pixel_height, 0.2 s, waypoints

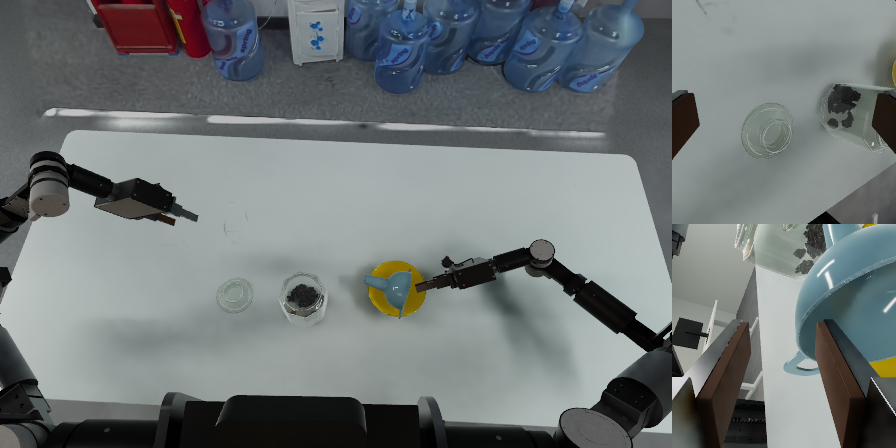R 214 1043 341, -94 26 -21, 15 89 42, 28. L -352 925 465, 56 83 5, 82 -55 -15, 74. Camera 1162, 1 90 44, 100 -1 0

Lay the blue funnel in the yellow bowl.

R431280156501500500501 L181219237500500500501
